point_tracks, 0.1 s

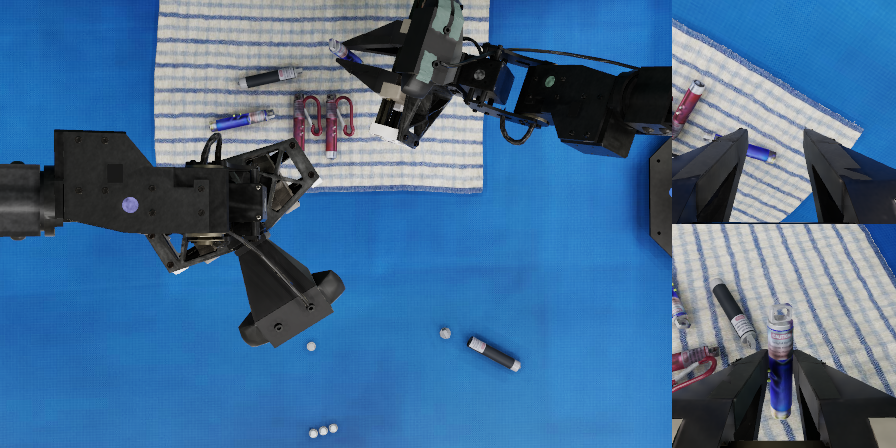R 13 -175 787, -84 -29 46, 31 -95 -3, 11. L -88 -17 738, 0 0 100, -84 54 0, 29. Camera 860, 1 0 -100
0: (455.2, 77.6, 0.732)
1: (344.1, 68.8, 0.788)
2: (353.5, 39.5, 0.787)
10: (227.0, 203.0, 0.618)
11: (223.6, 219.6, 0.738)
12: (266.4, 192.2, 0.738)

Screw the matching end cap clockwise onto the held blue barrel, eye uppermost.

0: (453.8, 77.4, 0.723)
1: (347.8, 67.6, 0.788)
2: (353.4, 48.8, 0.787)
10: (209.8, 247.6, 0.621)
11: (210.2, 258.5, 0.741)
12: (250.9, 228.2, 0.741)
